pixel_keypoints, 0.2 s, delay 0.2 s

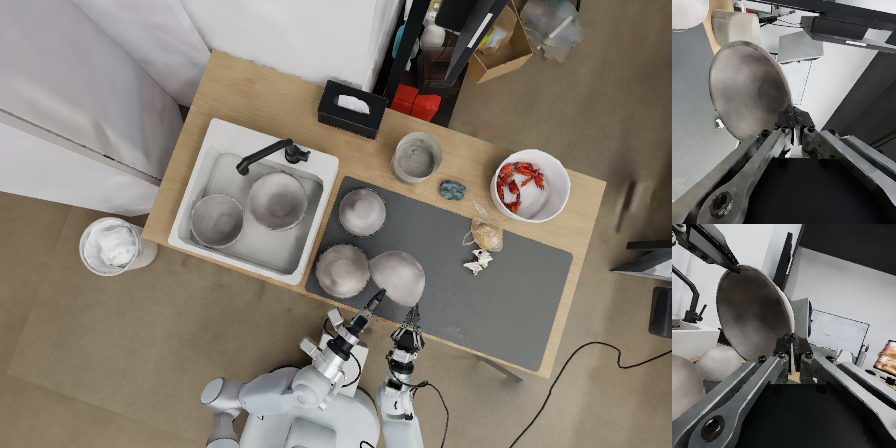R 216 223 1091, 17 -96 -24, 91 24 -33, 7. L 120 175 1026, 62 -78 6, -9 -15 -98, 6. Camera 1324, 1 -8 -100

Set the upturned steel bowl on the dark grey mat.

R570681501575620500583624503 L518658499547602494547602504
